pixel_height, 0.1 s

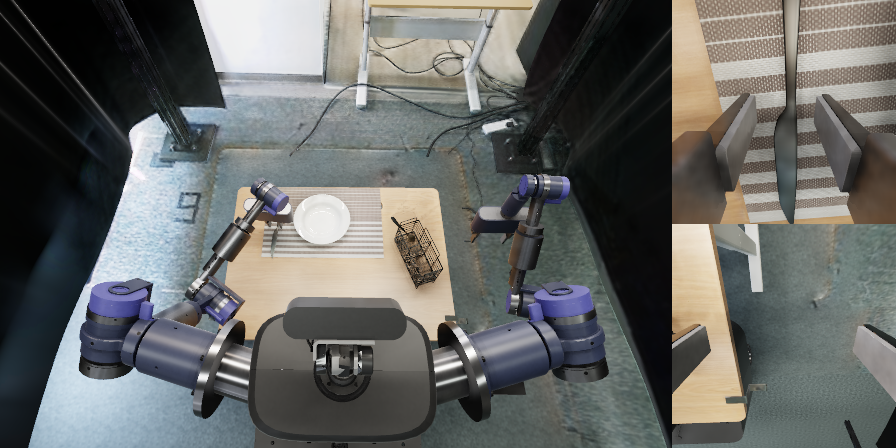R 505 1150 536, 2 100 -3, 100 -2 -3, 90. L -217 1283 657, 2 99 11, 99 0 -12, 35. Camera 1315, 1 89 46, 100 -1 0

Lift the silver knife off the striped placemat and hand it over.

R489239168500500500500 L275225031499500500499
